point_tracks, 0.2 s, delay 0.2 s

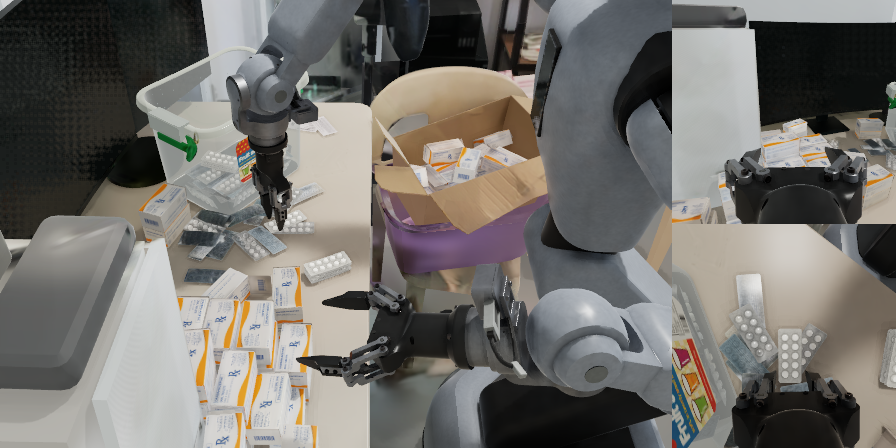R -117 -7 1276, 1 76 65, 56 54 -63, 42. L -27 126 789, -91 3 42, 31 -63 71, 90. Camera 847, 0 -76 -65
0: (270.5, 169.1, 1.198)
1: (266.8, 211.7, 1.296)
2: (283.0, 229.0, 1.257)
10: (410.3, 334.4, 0.738)
11: (328.2, 297.7, 0.828)
12: (297.1, 366.7, 0.749)

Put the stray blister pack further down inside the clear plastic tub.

0: (270.6, 170.9, 1.202)
1: (267.6, 213.9, 1.298)
2: (282.4, 229.8, 1.262)
